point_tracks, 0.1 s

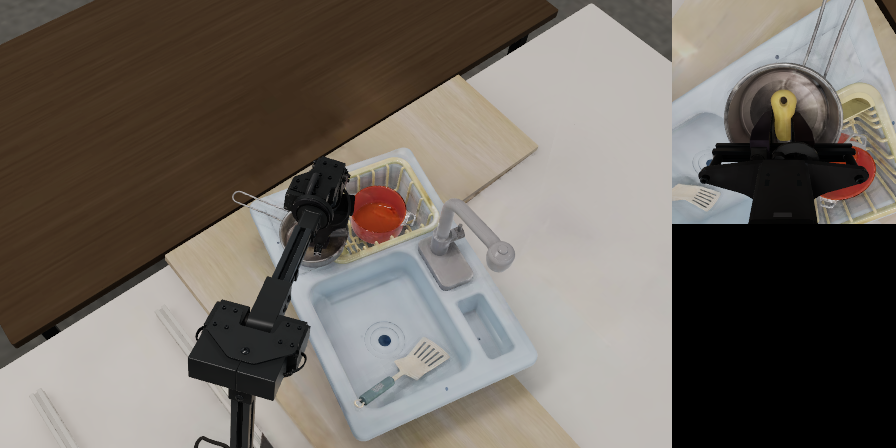R -25 14 1055, -10 49 86, 10 -86 50, 18. Camera 1026, 0 -51 -86
0: (326.1, 189.1, 0.952)
1: (317.5, 245.2, 1.046)
2: (320.4, 222.3, 1.065)

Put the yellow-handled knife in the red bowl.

0: (326.8, 189.8, 0.951)
1: (318.7, 241.8, 1.048)
2: (320.6, 226.5, 1.061)
